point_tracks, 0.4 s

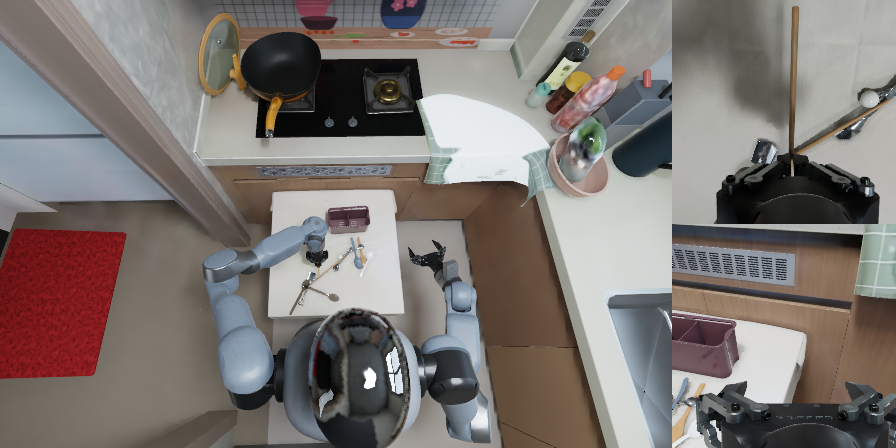R 343 80 1270, -25 -55 80, 96 -27 11, 103. L -77 188 1370, 1 57 82, 100 -4 2, 5. Camera 1416, 1 -35 -94
0: (434.5, 262.4, 1.173)
1: (405.8, 247.7, 1.263)
2: (433.7, 239.4, 1.276)
10: (317.0, 253.0, 1.271)
11: (321.3, 266.4, 1.370)
12: (315.8, 266.6, 1.370)

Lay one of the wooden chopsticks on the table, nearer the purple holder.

10: (316.9, 245.4, 1.302)
11: (320.4, 258.8, 1.401)
12: (316.0, 258.9, 1.401)
